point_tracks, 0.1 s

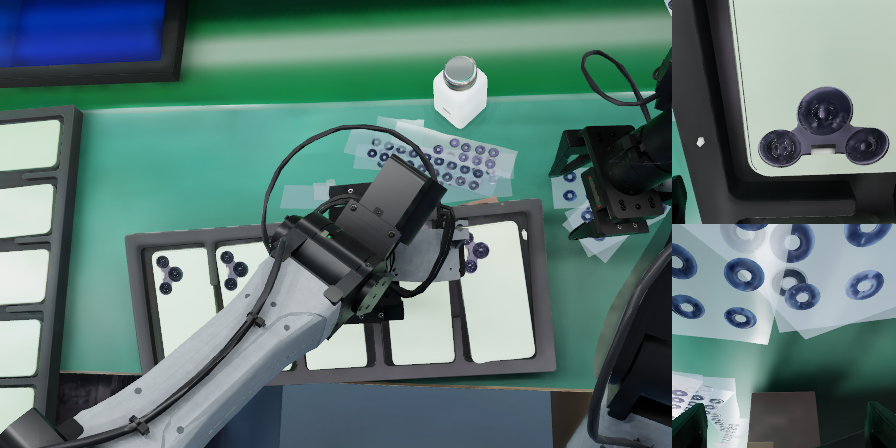R 269 -26 719, -30 34 89, 18 94 -30, 75. L 40 26 713, 13 -6 99, 9 100 5, 98. Camera 770, -15 -27 -95
0: (648.7, 156.1, 0.612)
1: (559.0, 164.0, 0.733)
2: (583.1, 240.9, 0.705)
10: (361.3, 259.5, 0.594)
11: (375.2, 298.8, 0.715)
12: (366.5, 195.4, 0.710)

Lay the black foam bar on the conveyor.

0: (641.1, 157.1, 0.622)
1: (551.6, 166.7, 0.742)
2: (575.4, 242.1, 0.712)
